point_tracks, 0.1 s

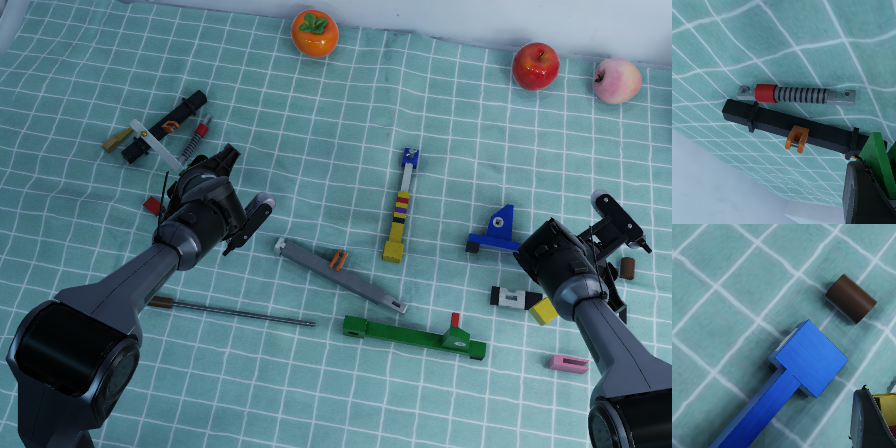R 366 67 1000, 55 16 82, 48 74 -47, 20. L -206 -65 1039, -29 -24 93, -67 74 -2, 24. Camera 1022, 0 -42 -91
0: (573.8, 261.3, 0.902)
1: (588.1, 260.8, 1.009)
2: (606.5, 282.6, 0.991)
10: (204.0, 195.7, 0.928)
11: (184.2, 190.2, 1.039)
12: (204.4, 167.9, 1.040)

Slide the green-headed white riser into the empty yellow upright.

0: (569.5, 251.4, 0.880)
1: (584.2, 237.0, 0.986)
2: (597.4, 244.6, 0.977)
10: (196.9, 191.3, 0.901)
11: (199.1, 160.4, 1.010)
12: (211.0, 153.6, 1.007)
